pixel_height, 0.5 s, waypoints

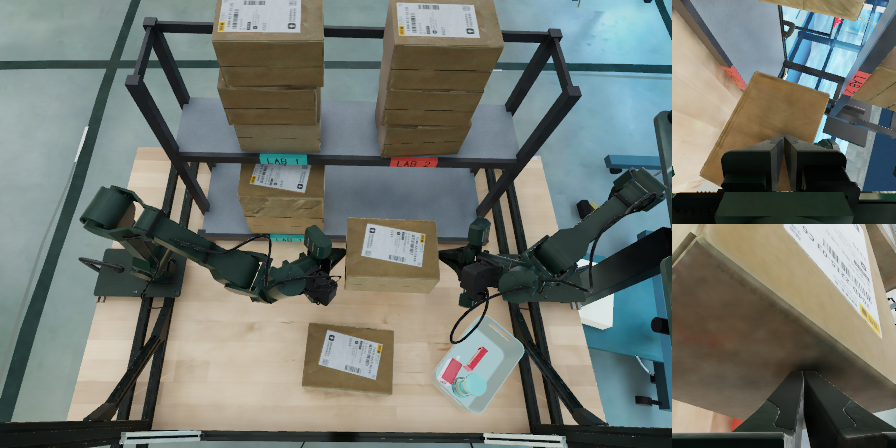R 247 819 317, -81 41 42, -1 -73 68, 0. L 33 826 322, 80 29 53, 9 -92 38, 0. Camera 1028, 2 90 43, 100 -3 0

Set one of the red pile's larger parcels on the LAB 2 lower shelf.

R441246197500498501500 L346245192499500499500
